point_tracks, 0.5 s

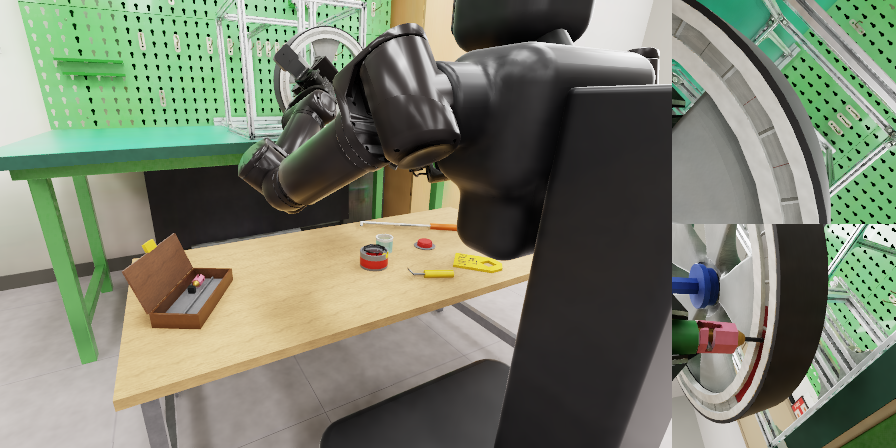R 60 -303 1078, -83 -53 20, -55 84 -6, 22. L -108 -404 1050, -36 -36 86, 67 -74 -3, 3. Camera 120, 0 -94 -33
0: (388.5, 144.6, 1.054)
1: (359.0, 120.4, 1.079)
2: (351.6, 131.4, 1.076)
10: (312.0, 90.9, 0.947)
11: (302.8, 87.0, 1.050)
12: (297.6, 92.9, 1.051)

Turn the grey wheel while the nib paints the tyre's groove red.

0: (388.6, 144.5, 1.054)
1: (357.8, 122.1, 1.079)
2: (352.8, 129.6, 1.077)
10: (312.7, 80.7, 0.937)
11: (302.1, 76.5, 1.038)
12: (297.1, 82.2, 1.039)
